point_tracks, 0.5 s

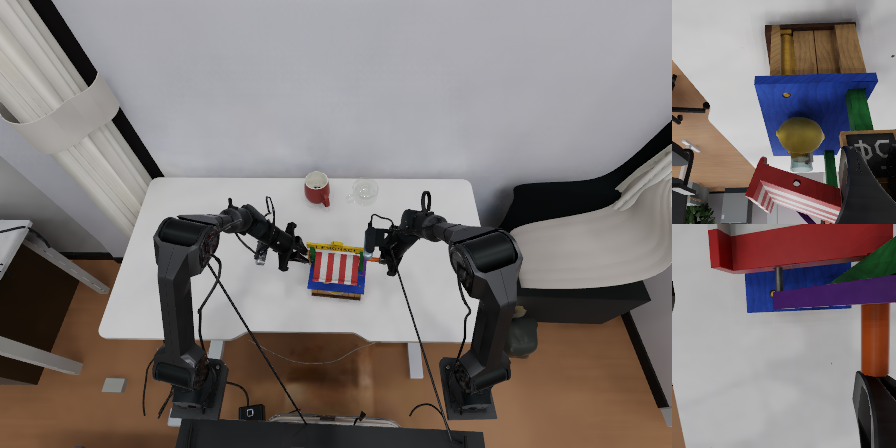R 133 103 1035, -25 48 84, 12 -85 52, 0. L -91 94 1059, 62 47 63, 11 -85 52, 16. Camera 1090, -1 -52 -85
0: (399.5, 241.5, 0.934)
1: (382.7, 263.4, 1.030)
2: (383.1, 257.1, 1.040)
10: (274.6, 238.3, 0.983)
11: (305.6, 251.0, 1.068)
12: (303.7, 262.2, 1.049)

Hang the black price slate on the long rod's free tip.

0: (399.5, 241.5, 0.934)
1: (382.7, 263.5, 1.030)
2: (383.1, 257.1, 1.040)
10: (275.5, 237.5, 0.984)
11: (306.2, 249.6, 1.071)
12: (304.7, 260.6, 1.053)
